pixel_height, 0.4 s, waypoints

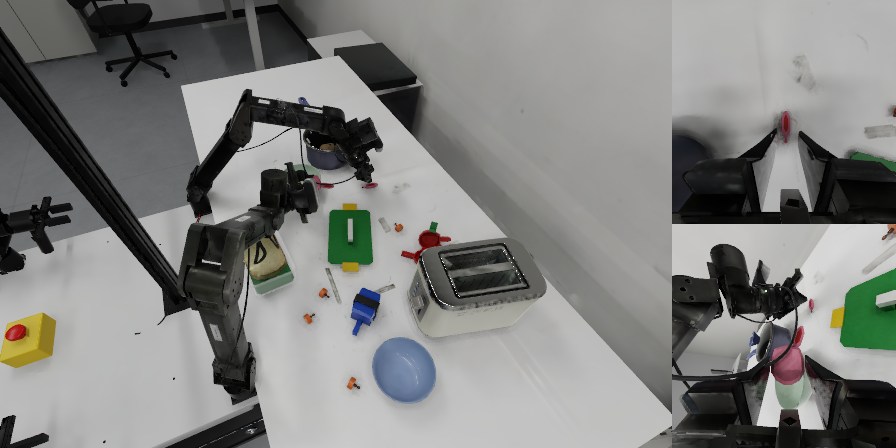R -68 668 688, 49 35 80, 21 84 -49, 44. L 101 748 807, 42 90 11, 27 -1 -96, 29. Camera 798, 0 78 63, 100 0 0

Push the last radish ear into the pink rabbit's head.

R312185129500500500456 L371183016500500501501
